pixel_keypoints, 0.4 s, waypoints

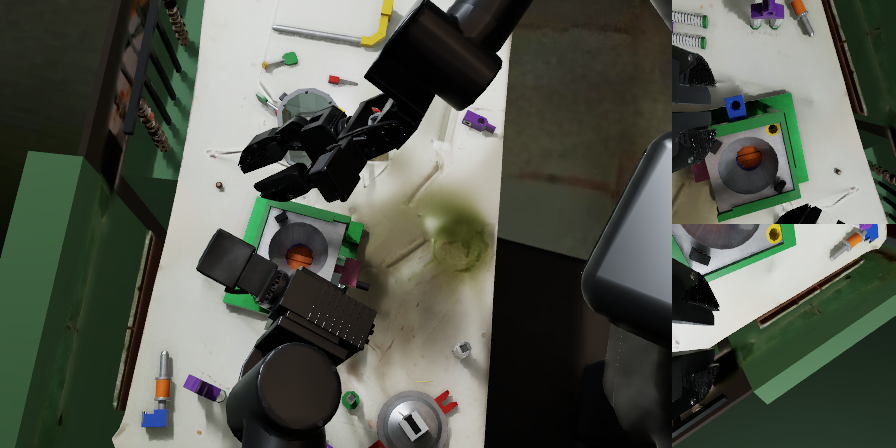R -112 -68 999, -79 27 55, -53 -76 -38, 22. L -61 107 912, -20 10 98, 47 -86 18, 7. Camera 1105, 0 -30 -96

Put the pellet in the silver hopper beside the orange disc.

R449363501409426518389389522 L467627500457613500449636500
